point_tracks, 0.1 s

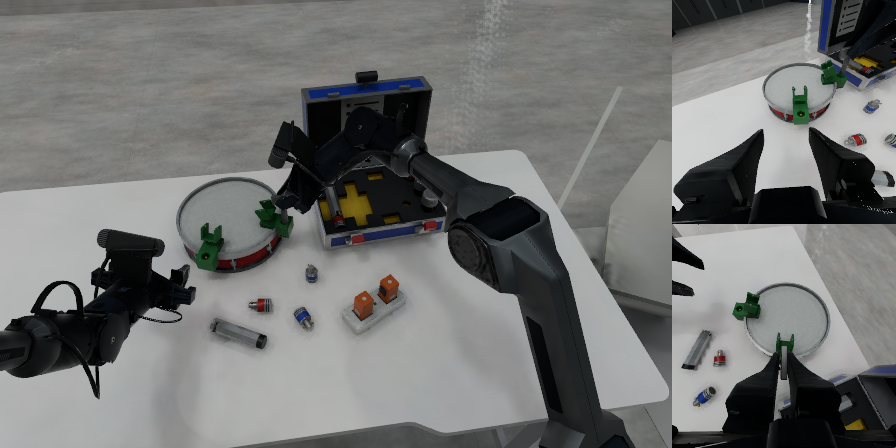R -91 -47 818, -67 42 62, 15 -74 66, 8. L -269 70 730, 7 -28 96, 98 20 -1, 57. Camera 723, 2 -65 -76
0: (328.8, 163.2, 0.744)
1: (282.5, 202.9, 0.809)
2: (286.0, 191.9, 0.828)
10: (126.7, 302.1, 0.615)
11: (188.6, 272.9, 0.729)
12: (141.1, 263.4, 0.730)

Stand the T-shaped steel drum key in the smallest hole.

0: (329.2, 154.9, 0.733)
1: (281.4, 192.8, 0.799)
2: (283.9, 184.9, 0.812)
10: (146.3, 309.7, 0.647)
11: (207.4, 273.5, 0.753)
12: (162.6, 264.5, 0.760)
